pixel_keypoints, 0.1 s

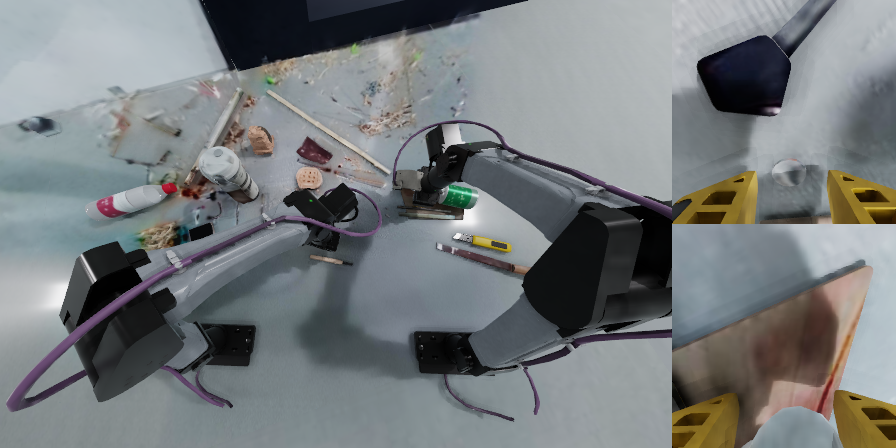R 264 -102 597, 6 9 99, 17 -98 8, 50. L -38 46 558, 3 25 97, 95 28 -10, 35. Camera 571, -2 -28 -96

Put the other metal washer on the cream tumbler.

R600432487580466492584429488 L483513523497531516477522517
